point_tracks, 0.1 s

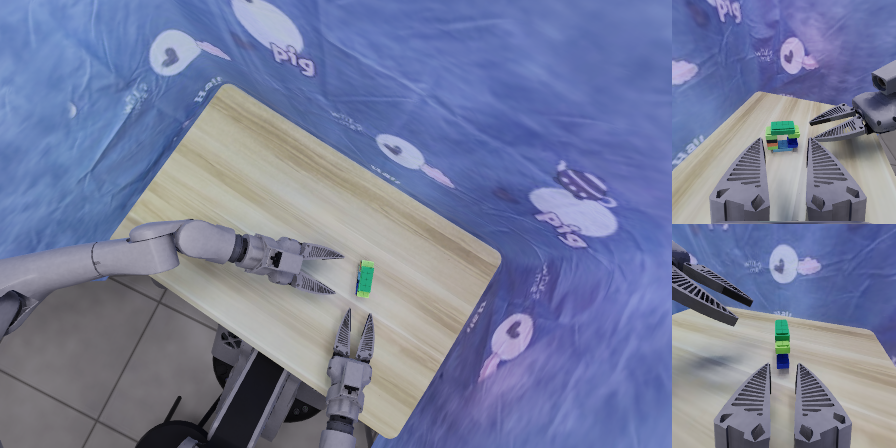R 59 239 902, 20 -74 64, 97 23 -3, 45. L -6 119 843, 78 28 57, -25 96 -13, 77. Camera 1012, 0 -13 -99
0: (351.0, 363.8, 0.825)
1: (346.5, 314.2, 0.902)
2: (371.3, 320.3, 0.901)
10: (291.2, 262.7, 0.775)
11: (328.5, 293.4, 0.837)
12: (338.6, 253.8, 0.850)

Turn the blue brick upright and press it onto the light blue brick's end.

0: (350.3, 367.7, 0.826)
1: (346.3, 317.3, 0.902)
2: (371.6, 324.0, 0.901)
10: (286.3, 261.1, 0.782)
11: (324.0, 292.4, 0.841)
12: (334.6, 252.6, 0.854)
